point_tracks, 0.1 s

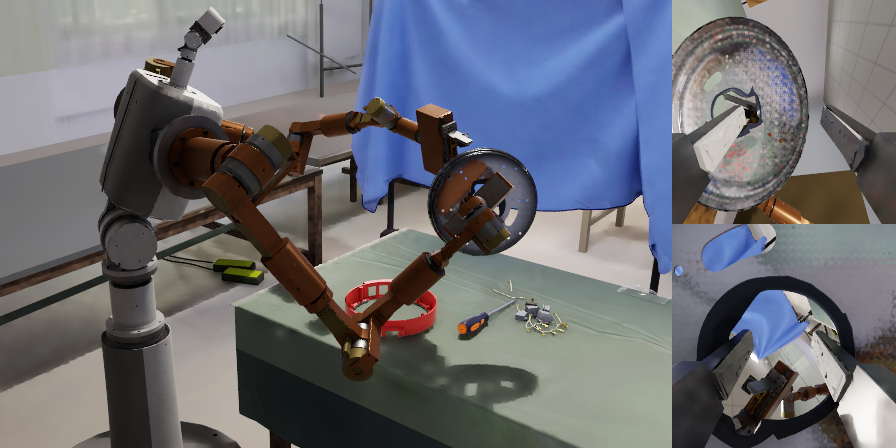R 321 -36 1723, 28 -2 96, -67 71 21, 41. L 289 -153 1752, 50 34 -80, -18 -86 -48, 56. Base. Head -17 48. Camera 884, 0 -94 -34
0: (478.4, 207.3, 1.607)
1: (494.4, 197.1, 1.716)
2: (474.2, 217.2, 1.729)
10: (434.9, 140.5, 1.847)
11: (465.7, 139.1, 1.734)
12: (469.2, 170.0, 1.770)
base: (0.000, 0.000, 0.000)
head: (-0.289, 0.835)

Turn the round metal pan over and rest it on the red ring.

0: (478.4, 207.9, 1.609)
1: (501.1, 191.3, 1.713)
2: (467.6, 224.6, 1.735)
10: (435.3, 141.1, 1.844)
11: (466.2, 139.6, 1.730)
12: (469.7, 170.8, 1.767)
base: (0.000, 0.000, -0.001)
head: (-0.286, 0.834)
